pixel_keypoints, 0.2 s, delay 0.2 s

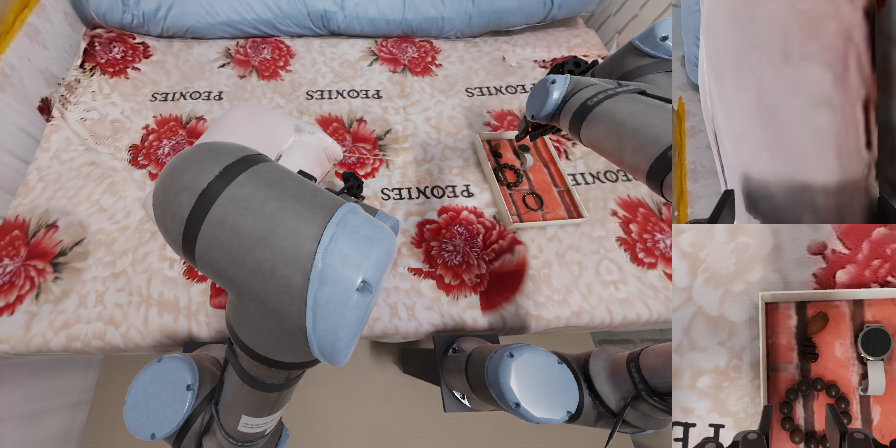R 515 -235 745, -7 20 98, 100 -4 8, 39. L -113 -105 779, -72 -39 57, 27 60 75, 88. Camera 739, 2 -41 -91

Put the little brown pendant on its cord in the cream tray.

R728331498678371498701370499 L507476434483477450467435455
